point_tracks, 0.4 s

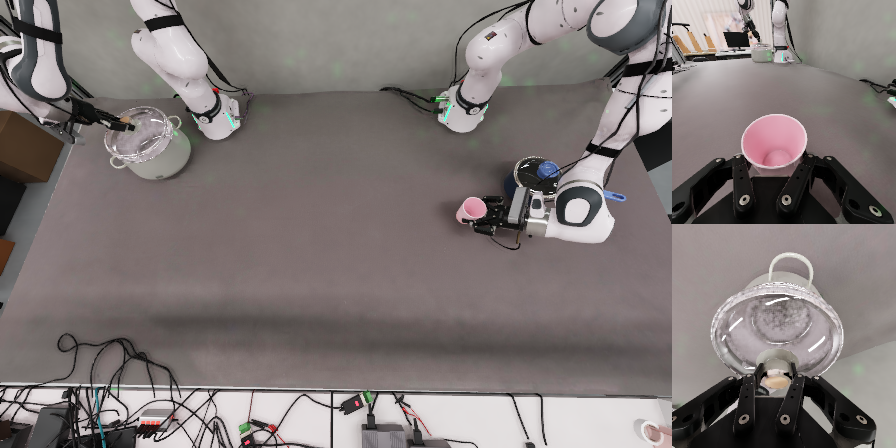R -758 -360 942, 31 -7 95, -82 -52 23, 48. L 459 -42 913, -76 -17 62, 44 -85 30, 69. Camera 935, -4 -34 -94
0: (86.5, 113.7, 0.829)
1: (132.9, 128.8, 0.935)
2: (120.9, 120.6, 0.950)
10: (506.6, 217.3, 0.838)
11: (470.1, 201.5, 0.927)
12: (462.8, 222.8, 0.900)

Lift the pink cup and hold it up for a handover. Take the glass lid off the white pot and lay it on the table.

0: (92.9, 132.5, 0.757)
1: (138.3, 144.3, 0.868)
2: (133.1, 140.6, 0.874)
10: (476.5, 199.2, 0.792)
11: (437.1, 192.9, 0.871)
12: (434.6, 205.8, 0.855)
